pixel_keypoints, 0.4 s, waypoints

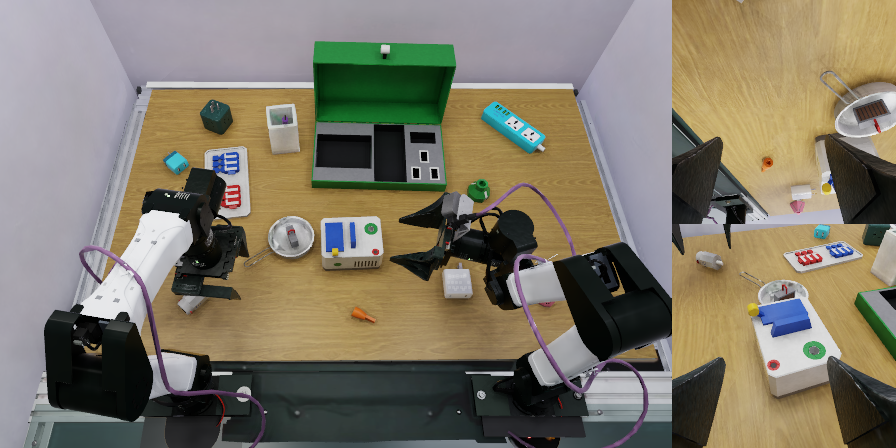R 121 27 920, -97 -22 11, 25 -84 48, 82. L -187 96 920, 2 46 89, 10 -89 45, 82. Camera 947, 0 -49 -87

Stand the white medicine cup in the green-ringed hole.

R628544500559559498569486502 L332567500343566500373629507
